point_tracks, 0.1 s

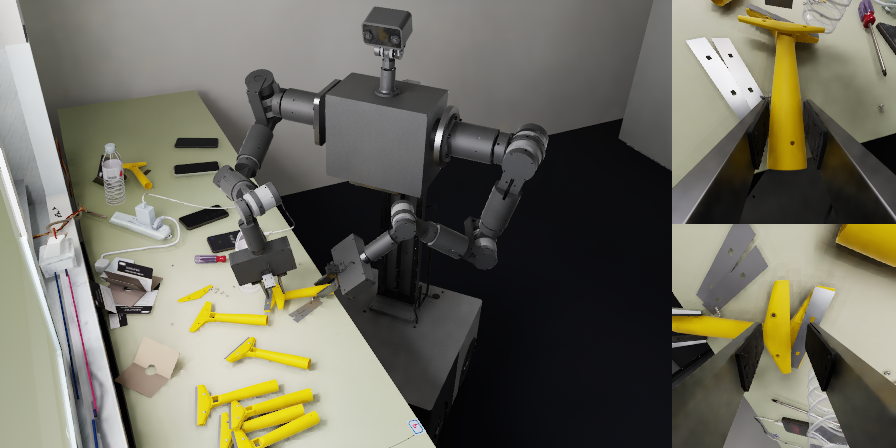R -165 178 1880, 19 71 68, -95 30 -4, 36. L -40 178 1928, -73 55 42, -20 -75 64, 27. Base. Camera 1258, 0 -83 -56
0: (262.8, 260.4, 1.798)
1: (284.4, 287.3, 1.881)
2: (264.5, 293.5, 1.879)
10: (353.6, 265.7, 1.878)
11: (319.9, 281.8, 1.943)
12: (323.1, 295.5, 1.913)
base: (0.000, 0.000, 0.000)

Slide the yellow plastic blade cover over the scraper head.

0: (263.9, 260.4, 1.799)
1: (285.5, 286.8, 1.883)
2: (265.6, 293.3, 1.880)
10: (353.6, 265.8, 1.878)
11: (320.3, 283.5, 1.939)
12: (322.7, 293.8, 1.916)
